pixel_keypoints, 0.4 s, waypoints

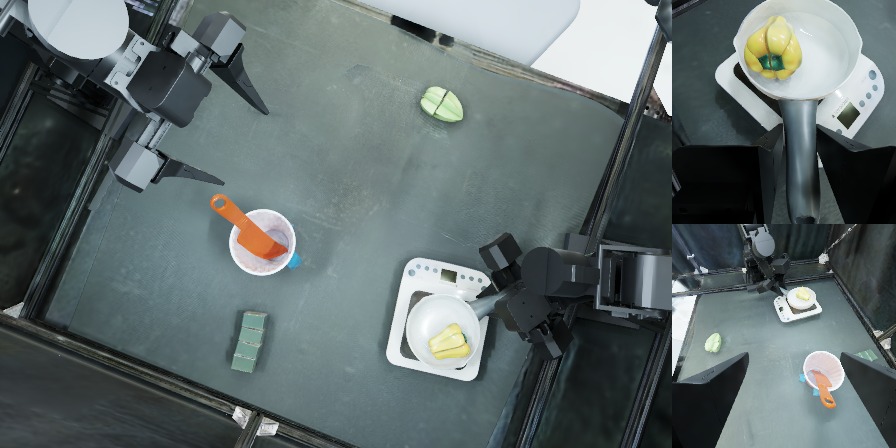R -107 -88 471, 66 44 60, -52 85 -5, 86. L 245 129 704, -49 35 79, -49 -87 8, 24. Camera 774, 0 -8 -100

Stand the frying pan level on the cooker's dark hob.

R296269500427317500375441500 L715593510647611508653626510
